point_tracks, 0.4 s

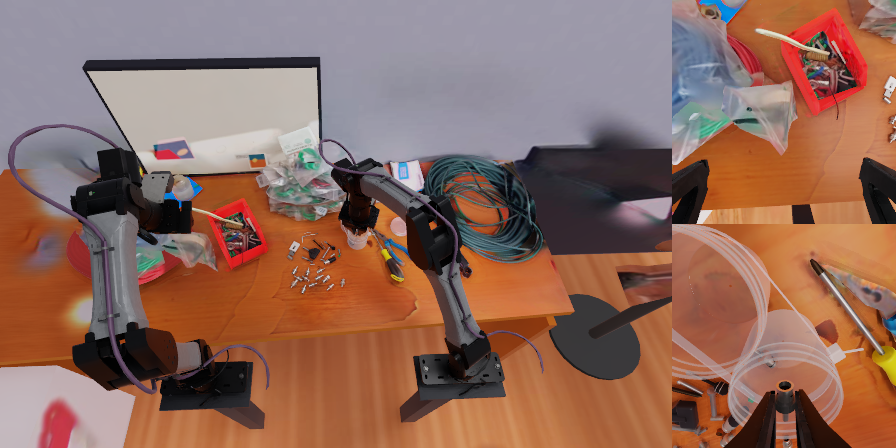R 63 22 1080, 0 59 81, 95 25 -18, 11. L -370 -4 816, -3 14 99, 100 -3 3, 90. Camera 977, 1 -56 -83
0: (359.6, 205.9, 0.983)
1: (352.4, 230.2, 1.083)
2: (362.6, 233.0, 1.077)
10: (141.8, 213.3, 0.697)
11: (193.7, 221.6, 0.818)
12: (143.4, 223.0, 0.814)

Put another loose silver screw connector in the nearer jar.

0: (359.8, 207.9, 0.998)
1: (354.3, 231.6, 1.098)
2: (360.7, 233.4, 1.094)
